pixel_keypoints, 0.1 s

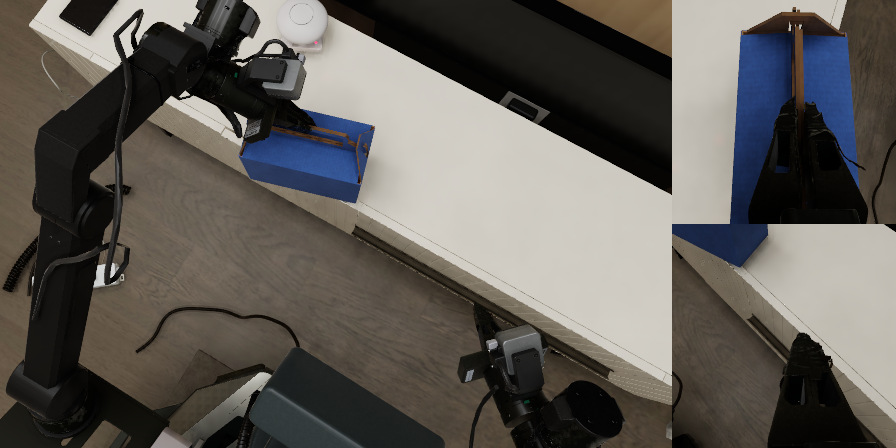R 189 114 652, -23 -76 60, 97 -26 5, 0. L -41 -142 713, 77 31 55, -23 95 -21, 5. Camera 869, 0 -18 -98

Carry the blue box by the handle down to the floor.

R682758500634630500648624500 L399292474473358474476339472
